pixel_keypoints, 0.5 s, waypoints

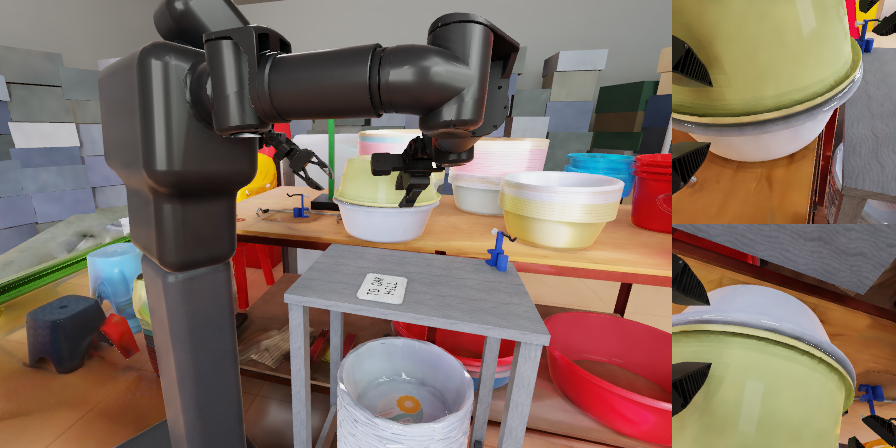R 189 -79 953, -10 40 91, -8 -91 40, 48. L -33 -146 1183, 75 66 5, -64 70 31, 47. Camera 360, 0 -96 -28

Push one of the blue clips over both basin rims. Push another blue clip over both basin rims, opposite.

R580424493569471495566444492 L463404501482449503496425500
